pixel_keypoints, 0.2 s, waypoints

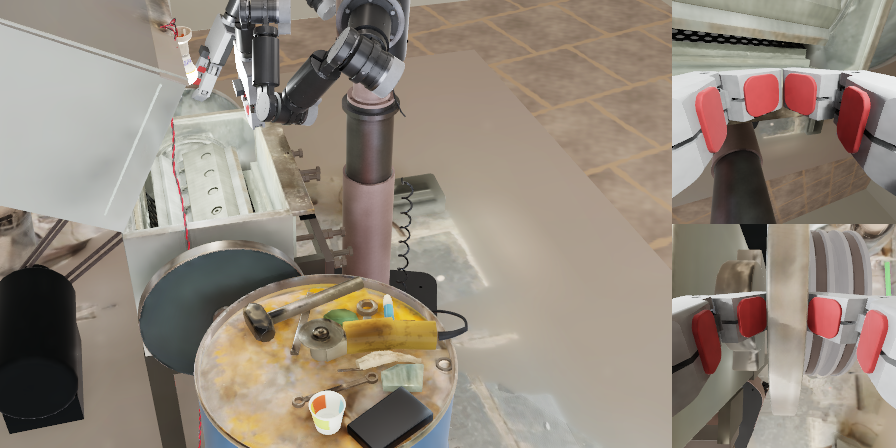R -447 -406 2654, -46 77 44, -25 -59 77, 15. L -233 -293 2365, -2 53 85, -28 -82 50, 0. Base. Head 24 60. Camera 1378, 0 -79 -61

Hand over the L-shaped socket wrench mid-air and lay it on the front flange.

R380263502366314503365308501 L416304500418342500419350500 B500500500 E496500
